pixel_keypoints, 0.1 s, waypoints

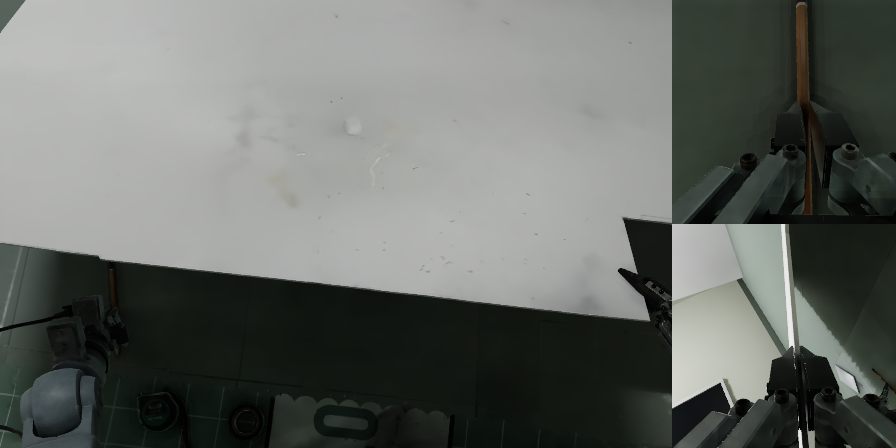R 345 62 819, -63 -60 50, -5 67 74, 4. L -387 150 1192, -9 -31 95, 99 -14 4, 6. Camera 1199, 0 -27 -96

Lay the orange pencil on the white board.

R868680500790570502785584498 L250683457275630461263633461
